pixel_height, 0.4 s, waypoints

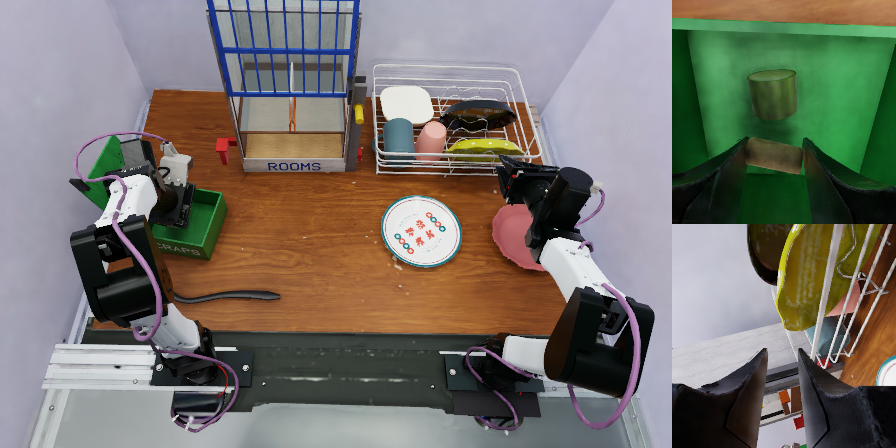R 401 736 566, 0 29 96, 0 96 -29, 24. L -329 887 489, 5 92 39, 99 2 -16, 41. Camera 934, 4 87 48, 100 -5 0

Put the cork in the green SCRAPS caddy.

R505164198500500500499 L179226042498502499485
